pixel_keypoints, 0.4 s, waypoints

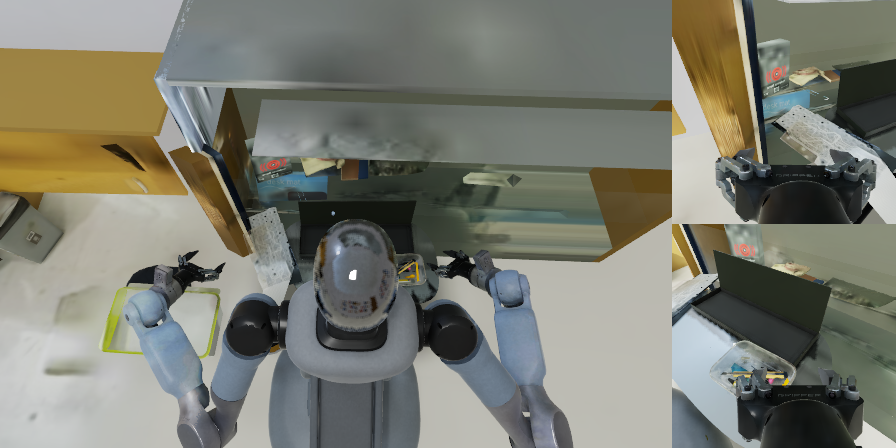R 338 114 1303, -44 -19 88, 80 -51 30, 74. L -411 108 1282, 34 -40 85, 91 36 -19, 103. Camera 1354, 0 -46 -89

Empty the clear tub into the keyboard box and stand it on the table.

R621545525588553519598534518
